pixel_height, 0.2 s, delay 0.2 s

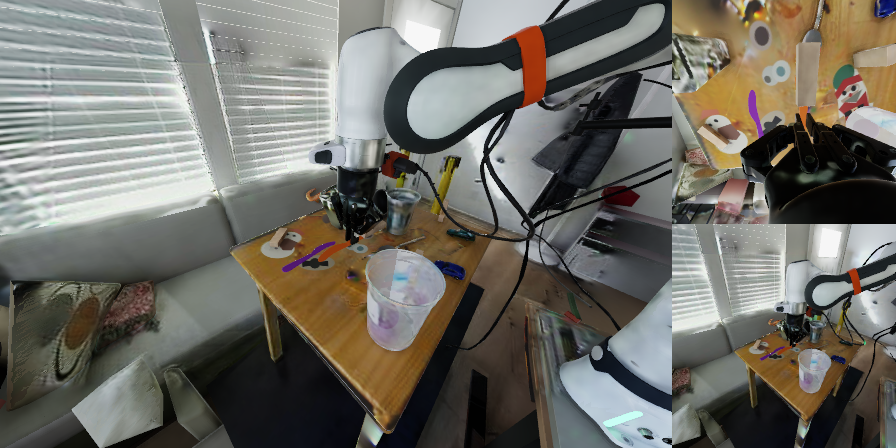R 40 280 386, -1 100 1, 62 2 -79, 14. Camera 371, 1 54 84, 100 -1 0

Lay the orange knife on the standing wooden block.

R384204159498491499487
